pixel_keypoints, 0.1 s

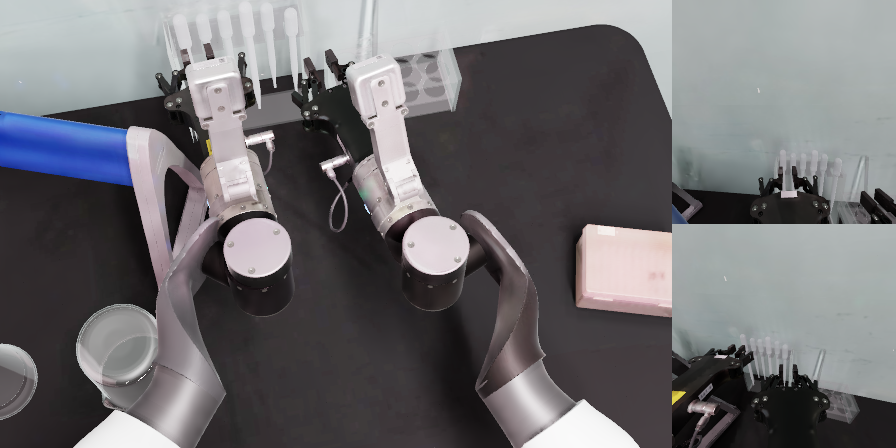R -14 -161 938, -40 -79 47, 92 -37 16, 17. L -141 -168 935, -29 -82 49, 96 -26 12, 17. Camera 1002, 0 -41 -91

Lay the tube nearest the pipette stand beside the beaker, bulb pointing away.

R535398500472276500501260500 L380376505370237504339248504
